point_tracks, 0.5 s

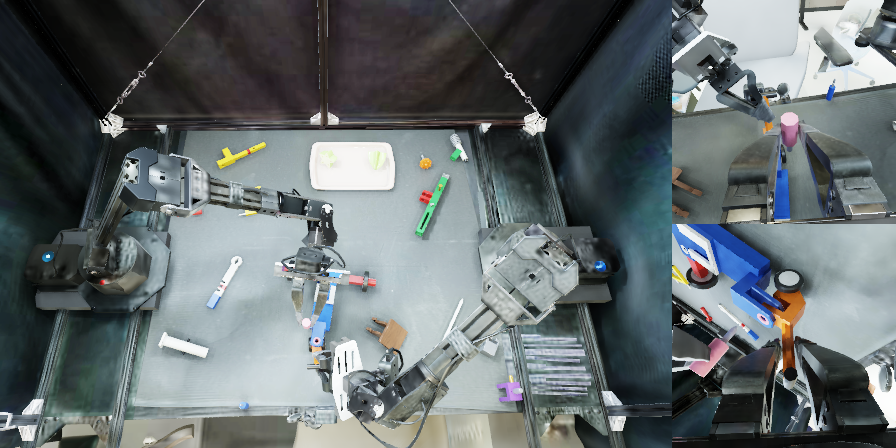R -39 276 859, -53 -13 84, 5 98 19, 11. L -58 195 843, -14 99 -9, -99 -13 2, 15. Camera 974, 2 -41 -91
0: (349.5, 386.2, 0.759)
1: (316.5, 352.2, 0.856)
2: (317.4, 366.1, 0.862)
10: (315.3, 261.5, 0.854)
11: (298.3, 319.9, 0.843)
12: (315.5, 322.3, 0.843)

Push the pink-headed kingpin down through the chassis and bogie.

0: (349.5, 386.2, 0.759)
1: (316.7, 354.7, 0.857)
2: (317.3, 363.7, 0.861)
10: (324.5, 271.3, 0.851)
11: (310.5, 330.9, 0.833)
12: (320.5, 332.4, 0.832)
